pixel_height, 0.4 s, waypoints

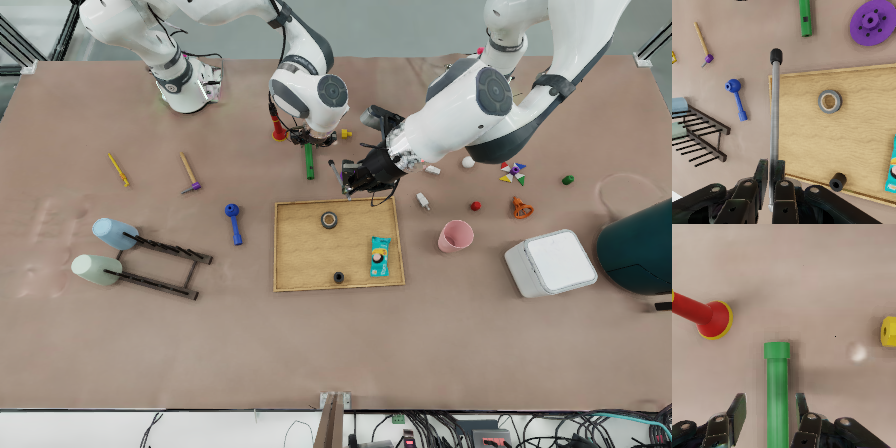R -98 861 582, -23 94 25, 97 21 11, 42. L 18 631 310, -54 84 0, 84 54 1, 7. Camera 933, -2 94 34, 100 2 0

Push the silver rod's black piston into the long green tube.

R309150022501500500499 L349190302500500500493
